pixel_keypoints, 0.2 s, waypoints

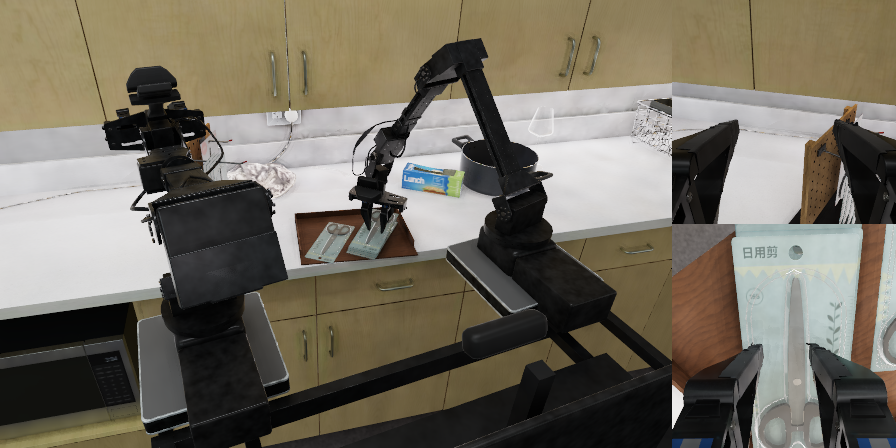R 108 10 1315, -5 86 51, -92 -23 31, 31. L -327 -194 847, -43 -51 74, 90 -22 37, 65. Camera 747, 0 -85 -53

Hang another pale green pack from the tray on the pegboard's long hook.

R541447505547510505527502506 L325374500
